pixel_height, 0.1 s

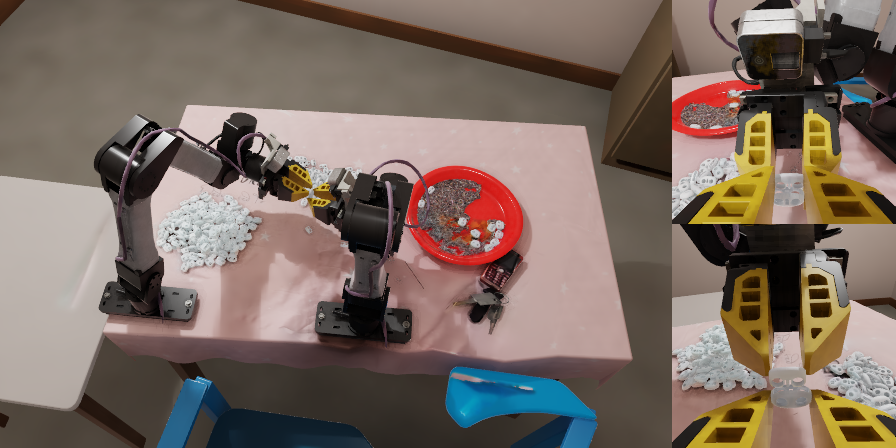R -48 1047 705, -91 9 41, 41 2 91, 20. L -67 1022 712, 91 9 -40, -40 -1 -92, 16. Camera 1162, 0 85 52, 100 0 0

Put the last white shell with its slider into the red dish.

R315198115500500500493 L306190132502500499495
